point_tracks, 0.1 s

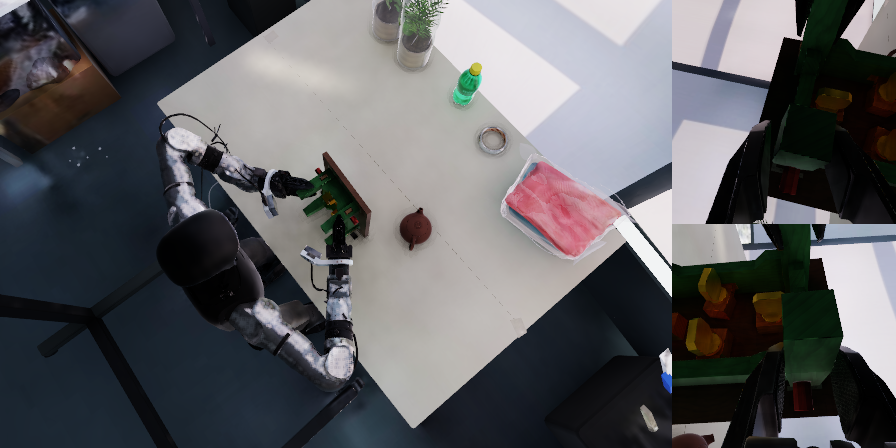R 9 -9 1090, 0 -98 18, 2 -18 -98, 27. L -62 -80 1109, 94 20 -27, 16 44 88, 30. Camera 1257, -1 -26 -97
0: (339.8, 270.8, 1.068)
1: (339.3, 222.3, 1.114)
2: (339.9, 218.5, 1.067)
10: (266.0, 182.1, 1.142)
11: (312.7, 196.0, 1.131)
12: (308.3, 185.5, 1.087)

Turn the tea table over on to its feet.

0: (338.9, 272.9, 1.085)
1: (337.1, 222.5, 1.099)
2: (335.9, 222.3, 1.079)
10: (266.4, 185.5, 1.161)
11: (308.8, 194.2, 1.119)
12: (305.4, 191.1, 1.101)
